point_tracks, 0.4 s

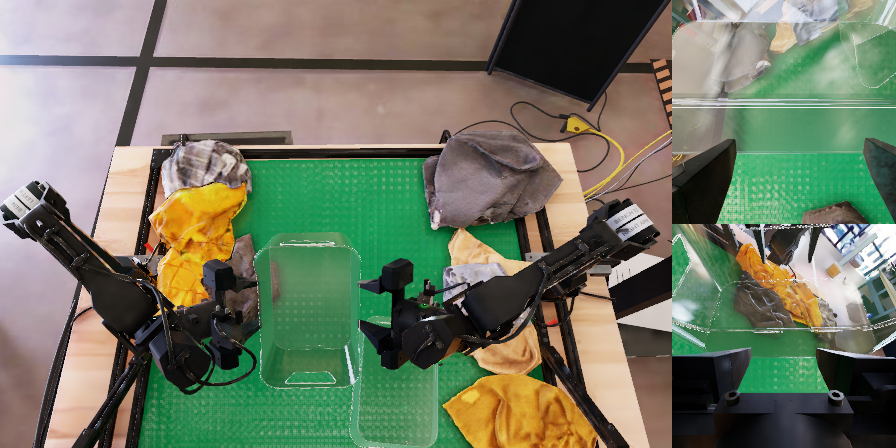R 43 139 804, -78 -14 61, -1 -97 -23, 66. L -134 137 805, 76 -17 62, 0 97 25, 69. Camera 1024, 0 -42 -91
0: (422.0, 322.1, 0.731)
1: (360.7, 326.4, 0.814)
2: (360.6, 280.6, 0.794)
10: (193.7, 323.1, 0.730)
11: (260.4, 325.7, 0.816)
12: (258.1, 278.7, 0.794)

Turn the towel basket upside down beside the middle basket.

0: (425.0, 337.8, 0.719)
1: (360.1, 337.7, 0.800)
2: (360.4, 292.6, 0.772)
10: (189.6, 340.3, 0.718)
11: (260.1, 337.6, 0.801)
12: (256.5, 291.8, 0.770)
